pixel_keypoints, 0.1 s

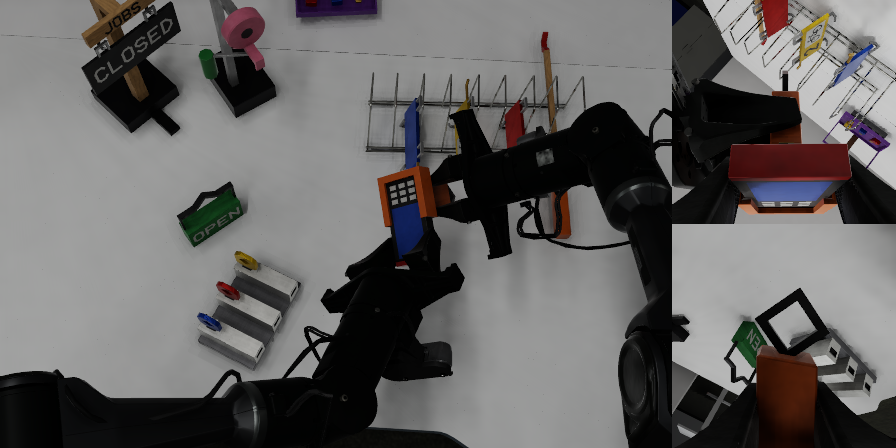R 113 -31 852, -65 18 74, 26 97 -1, 25. L 82 26 799, 39 -61 69, -76 20 61, 48. Camera 954, 0 -40 -92

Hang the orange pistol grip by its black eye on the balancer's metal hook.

R682425500594449500598473500 L536650500563538486587531514
